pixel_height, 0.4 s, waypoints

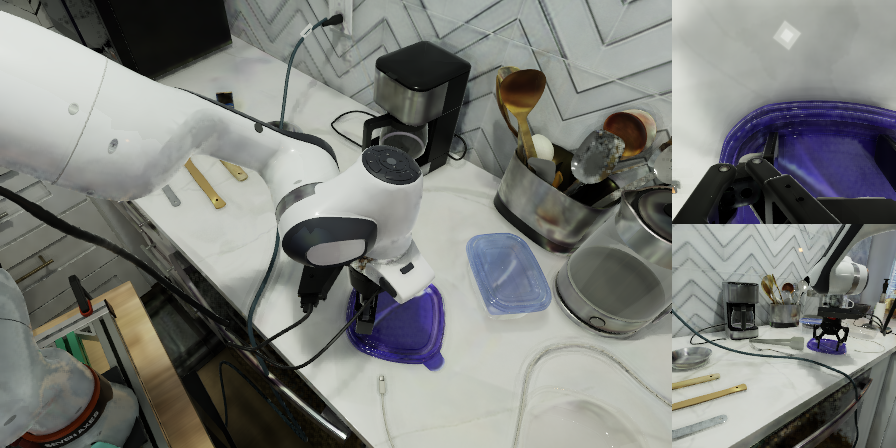R 51 642 331, -3 100 -2, 14 2 99, 70. Camera 654, 0 77 64, 100 0 0

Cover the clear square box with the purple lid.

R328321012503472497499
